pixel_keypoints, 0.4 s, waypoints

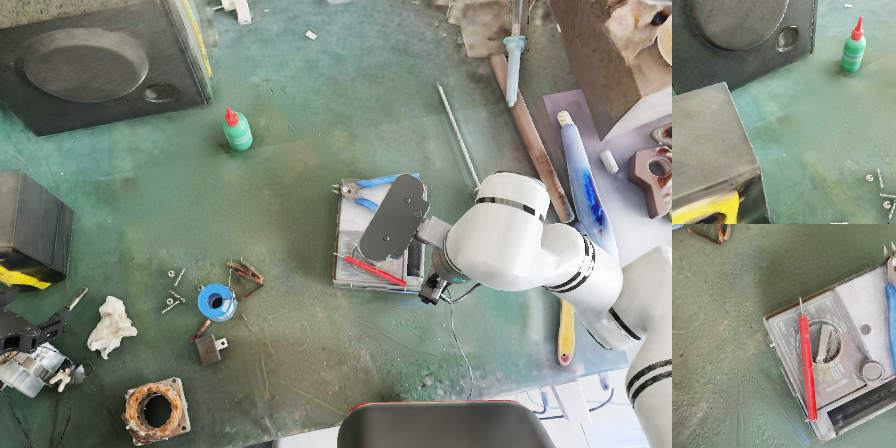R 130 67 825, -3 21 98, 48 -85 20, 25. L -360 99 745, 20 -30 93, 93 35 -9, 64. Camera 912, 0 -28 -96

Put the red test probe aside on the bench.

R597558504578609500590568502
